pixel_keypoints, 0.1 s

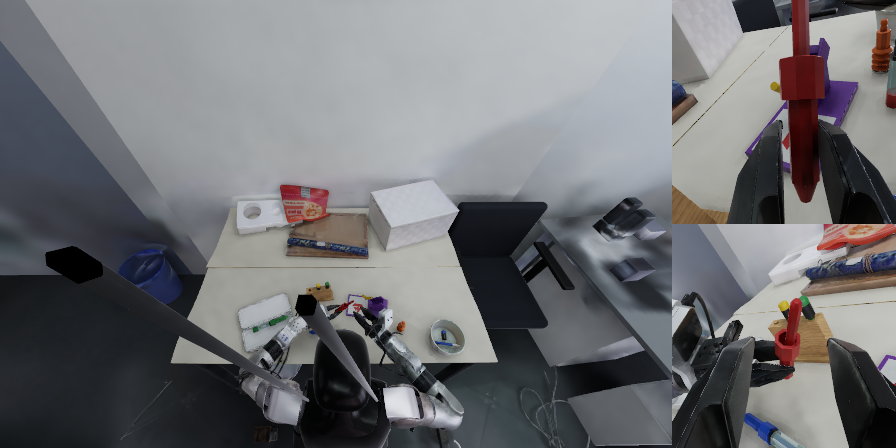R 80 309 883, -66 -56 51, 66 -9 75, 36. L 12 318 941, 90 -22 37, 38 81 -44, 14. Camera 1019, 0 -66 -75

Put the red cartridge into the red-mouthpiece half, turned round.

R546670509517633512524627503 L473645500504631503502624497
